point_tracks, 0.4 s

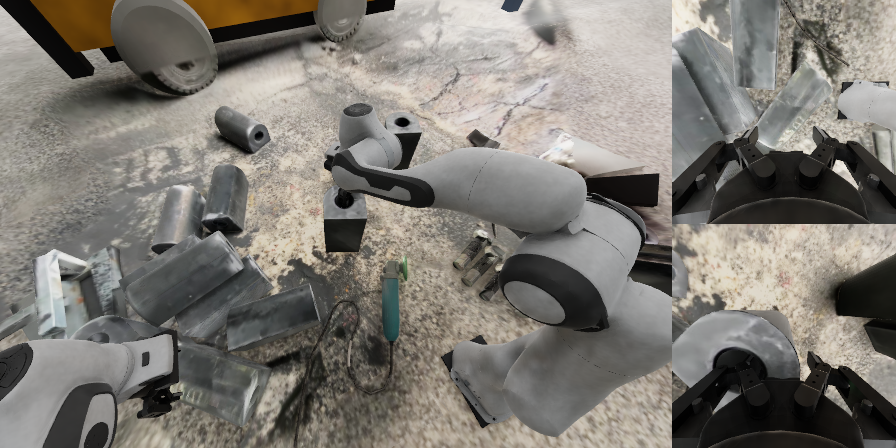R 54 -103 809, 1 50 86, 54 -73 42, 74. L -367 341 518, 0 53 85, 38 78 -49, 85. Camera 911, -1 -50 -87
0: (353.0, 171.7, 0.706)
1: (344.4, 204.3, 0.790)
2: (357.6, 186.6, 0.829)
10: (136.9, 374.0, 0.417)
11: (176.9, 399.1, 0.492)
12: (175.4, 348.5, 0.544)

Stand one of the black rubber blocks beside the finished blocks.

0: (353.0, 171.6, 0.705)
1: (348.8, 198.3, 0.802)
2: (353.5, 191.9, 0.816)
